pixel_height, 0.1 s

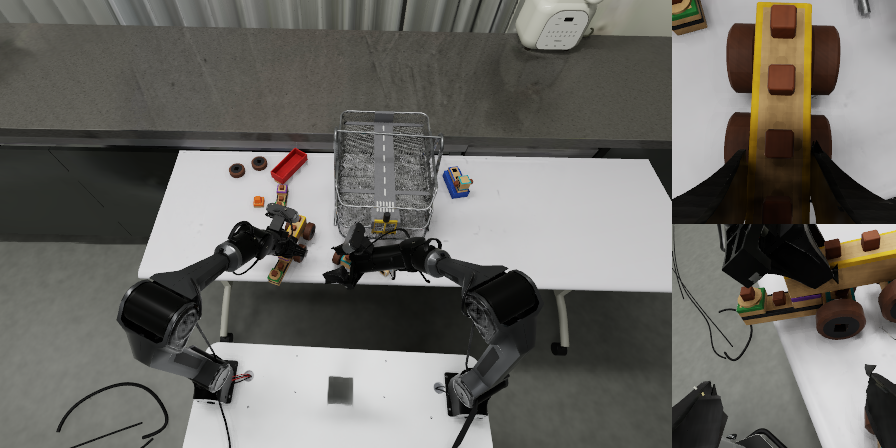R -13 826 392, -84 52 13, 30 25 92, 80. L -138 849 462, 18 88 44, 93 -1 -36, 31. Camera 938, -1 85 53, 100 1 0

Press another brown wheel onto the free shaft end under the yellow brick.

R333264111500500500501 L286245089499501501486
